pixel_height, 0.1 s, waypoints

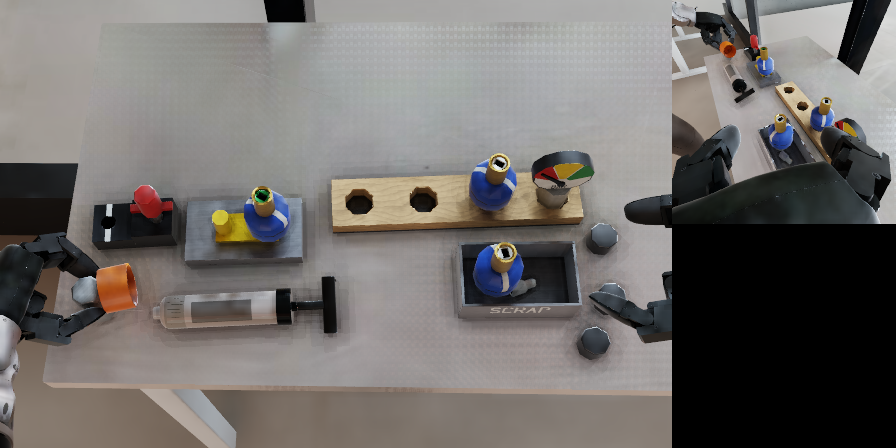R 219 680 258, -82 41 40, 44 0 90, 74, tips -16 38 130, -18 123 127, -47 42 59. L -277 819 272, 68 73 12, -20 3 98, 30, tips 7 65 124, 8 103 131, 45 42 56. Camera 865, -3 92 39, 100 3 0

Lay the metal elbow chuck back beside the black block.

R619252185501500501504t500501500i500499500m500500500 L086287054504500502486t500500500i500500500m500500500
